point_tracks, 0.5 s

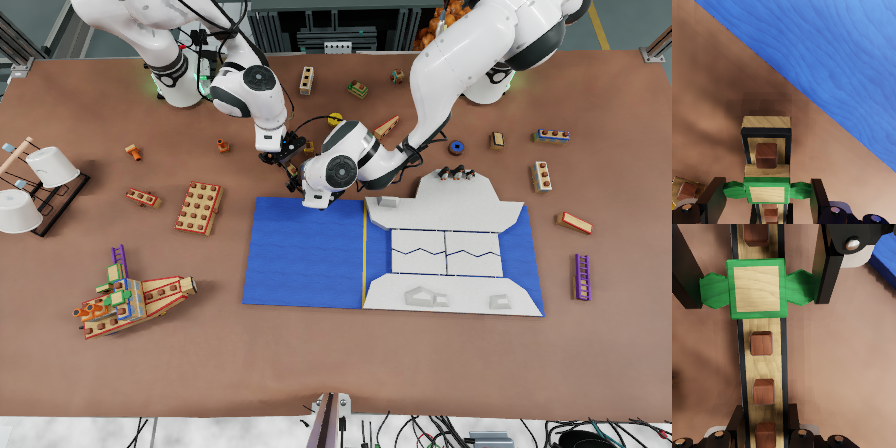R -173 -207 1049, 0 33 94, -75 62 -22, 32. L -112 -150 1004, -35 -10 93, -74 63 -21, 63. Camera 936, -2 -33 -94
0: (276.1, 138.7, 0.936)
1: (289.0, 155.5, 1.055)
2: (276.4, 164.8, 1.043)
10: (310.6, 174.2, 0.892)
11: (289.4, 183.9, 0.995)
12: (310.0, 167.7, 1.012)

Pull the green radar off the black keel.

0: (273.6, 139.8, 0.962)
1: (281.9, 157.3, 1.079)
2: (277.2, 160.9, 1.075)
10: (307.0, 175.4, 0.880)
11: (289.7, 180.5, 0.985)
12: (300.9, 172.5, 0.995)
